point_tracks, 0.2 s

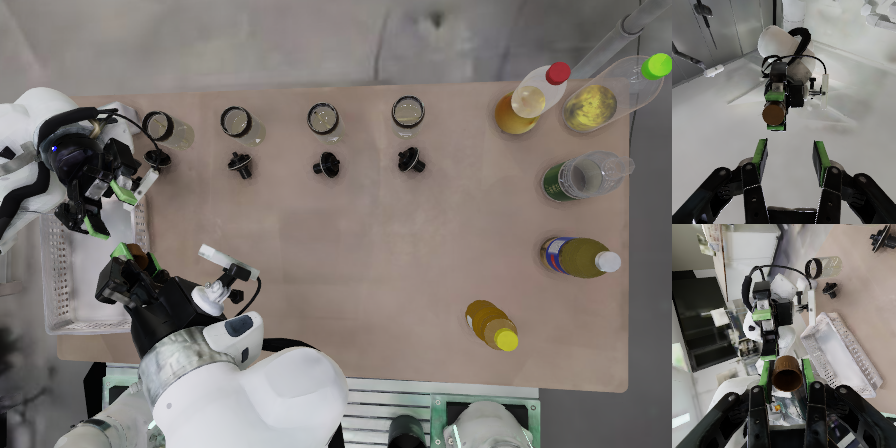R -260 45 543, -58 -56 59, 48 36 80, 32. L -295 -12 557, 63 58 -52, 64 -77 -8, 50. Camera 852, -14 -1 -99
0: (166.6, 324.1, 0.472)
1: (117.0, 252.8, 0.522)
2: (152.0, 264.5, 0.564)
10: (84.8, 169.0, 0.620)
11: (128.9, 194.6, 0.554)
12: (97.7, 235.0, 0.559)

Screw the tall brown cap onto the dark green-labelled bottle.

0: (174.1, 313.0, 0.455)
1: (124.6, 243.7, 0.508)
2: (138.5, 247.5, 0.525)
10: (84.8, 169.0, 0.619)
11: (128.8, 194.6, 0.554)
12: (97.7, 234.8, 0.559)
